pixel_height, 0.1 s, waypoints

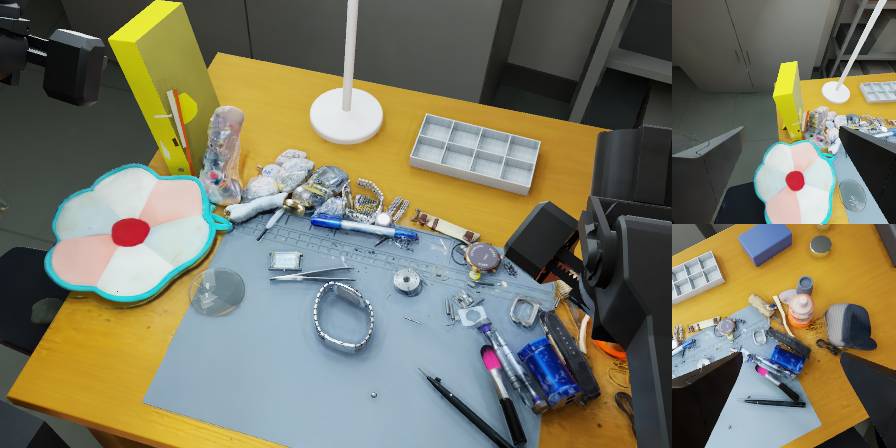R 252 567 320, 30 87 39, 72 6 -69, 86. L -283 477 563, 30 64 71, 92 -1 -39, 86. Camera 759, 0 81 58, 100 0 0

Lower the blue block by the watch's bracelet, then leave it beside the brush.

R565334123478529521500 L061052282
